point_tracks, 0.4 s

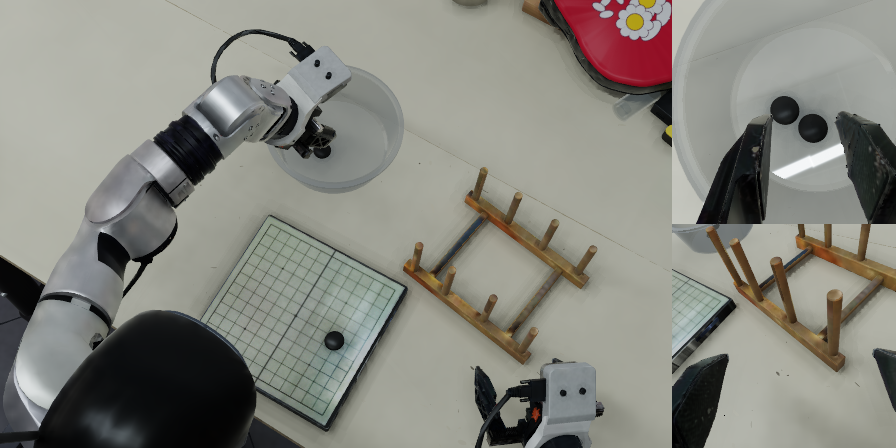R 192 154 1012, -22 -60 77, 97 -6 23, 83. L -21 -118 1157, 42 0 91, 63 72 -29, 36. Camera 1076, 0 -39 -92
0: (565.1, 461.9, 0.920)
1: (473.2, 376.0, 1.001)
2: (564.4, 366.6, 1.024)
10: (269.8, 114.7, 1.048)
11: (333.1, 141.4, 1.149)
12: (303.8, 109.1, 1.165)

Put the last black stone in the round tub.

10: (263.9, 144.7, 0.992)
11: (336.7, 186.5, 1.082)
12: (317.5, 145.6, 1.103)
